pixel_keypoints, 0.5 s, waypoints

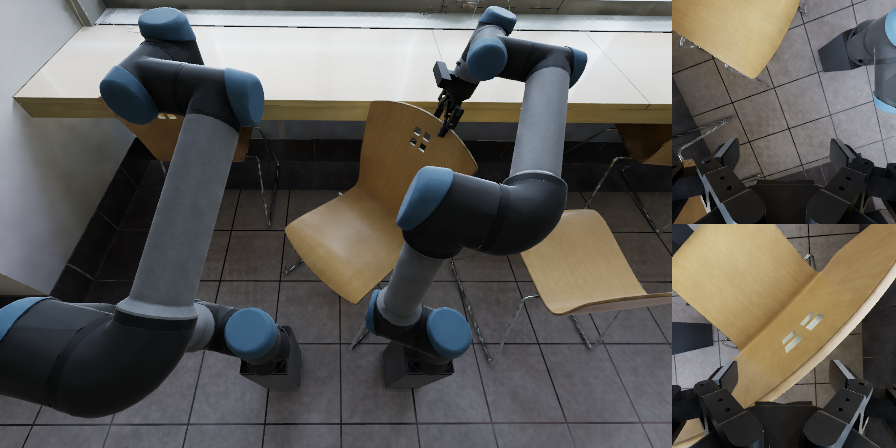R 311 -299 909, -20 57 80, 5 -81 59, 85. L -277 -159 720, -1 55 83, -33 78 -53, 84. Camera 684, 1 -55 -83

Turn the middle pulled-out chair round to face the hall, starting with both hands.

R644329474622396488611358475 L368338500373426497398380502
